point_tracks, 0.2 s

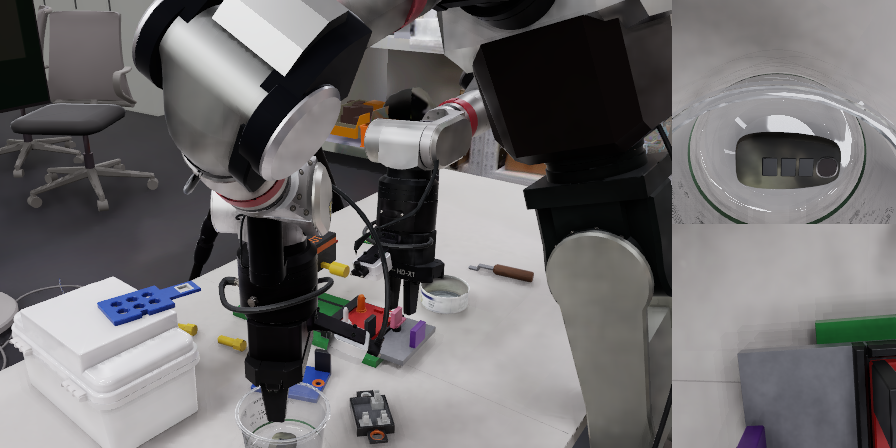R 99 120 994, -4 98 20, -78 -16 61, 20. L -67 200 790, 0 92 39, -9 39 -92, 65. Camera 590, 0 -92 -39
0: (406.6, 225.6, 0.971)
1: (412.7, 306.3, 0.982)
2: (390.6, 300.3, 1.006)
10: (276.8, 303.3, 0.743)
11: (273.9, 413.4, 0.751)
12: (286.0, 369.5, 0.829)

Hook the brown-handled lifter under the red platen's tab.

0: (410.5, 224.5, 0.965)
1: (408.3, 307.8, 0.948)
2: (387.9, 302.8, 0.978)
10: (276.7, 303.3, 0.743)
11: (273.9, 413.4, 0.751)
12: (285.9, 369.6, 0.829)
